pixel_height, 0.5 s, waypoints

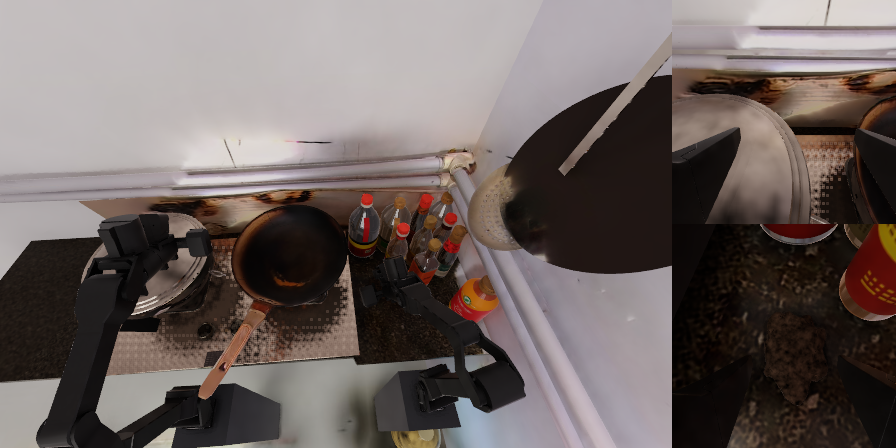R 144 838 387, -17 84 51, 95 1 32, 64. L -394 528 393, -5 49 87, 100 0 6, 86. Camera 885, -1 79 62, 100 2 0

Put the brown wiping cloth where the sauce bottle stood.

R384289073497500499501 L183232357
